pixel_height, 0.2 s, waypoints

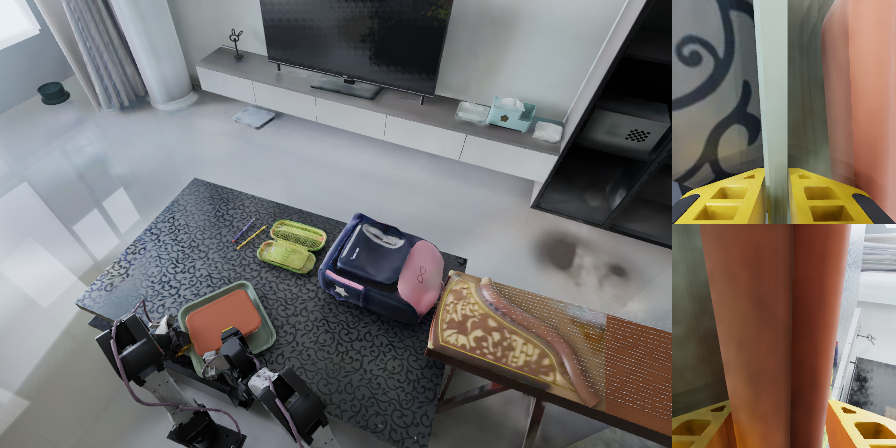R -337 1161 525, -47 44 76, -24 -90 37, 41. L -483 1194 516, 53 79 31, 68 -61 40, 9. Camera 1214, 0 75 66, 100 0 0

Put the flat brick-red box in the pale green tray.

R232338050500503500459 L189345020500500500491
